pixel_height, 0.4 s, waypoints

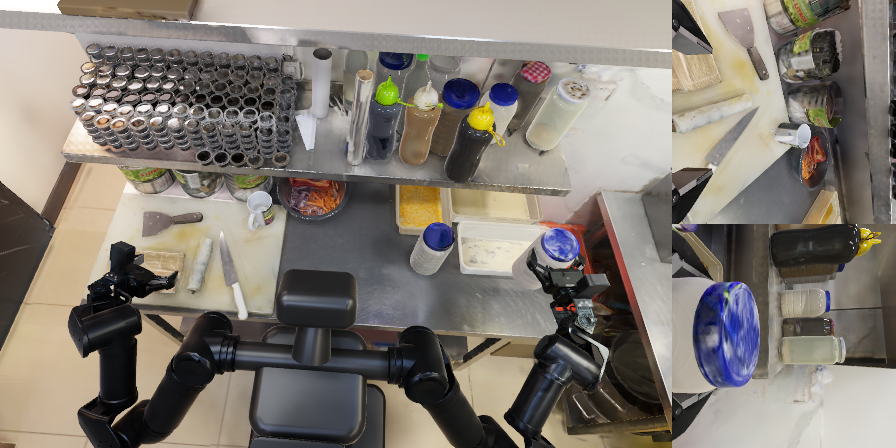R 578 961 471, -4 2 100, 100 3 3, 98. L -453 1050 452, 35 60 72, 90 -2 -43, 107. Camera 1275, 2 87 49, 100 -2 0

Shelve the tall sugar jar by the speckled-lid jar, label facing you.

R580189477502546497484
